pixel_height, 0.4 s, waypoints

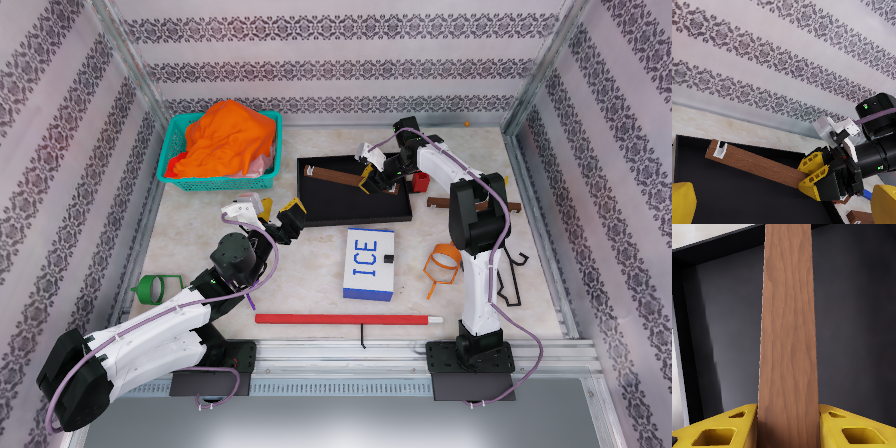R 64 842 616, -71 69 11, 24 10 97, 22. L -128 679 442, 36 1 93, 82 -48 -31, 77. Camera 945, -1 87 50, 100 2 0

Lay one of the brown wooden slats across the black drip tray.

R356182121454529524478 L302182253484486440499
